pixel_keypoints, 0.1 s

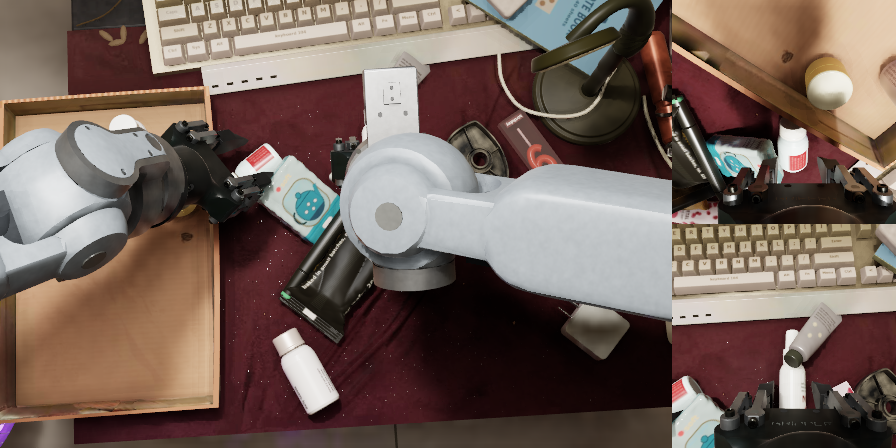R 40 -76 1007, -2 -21 98, 100 -6 1, 38. L -78 -60 990, 39 -15 91, -63 -76 14, 40. Camera 1000, 0 -18 -98

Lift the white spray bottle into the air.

R549412504513387504568381504 L361435514406381512442447513
